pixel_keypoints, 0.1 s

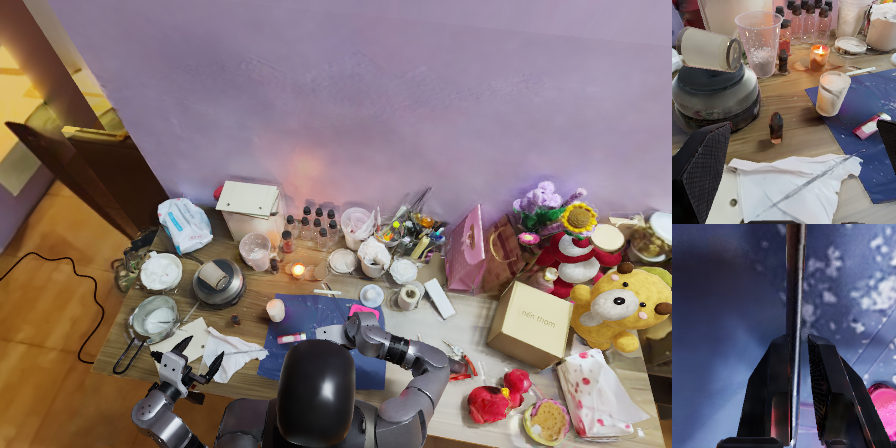R 9 329 1056, -33 55 77, -14 -83 53, 9. L -298 280 909, 41 -57 71, 91 34 -24, 82. Camera 1080, 1 -54 -84

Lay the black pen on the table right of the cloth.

R521658480504688483504677479 L334751500
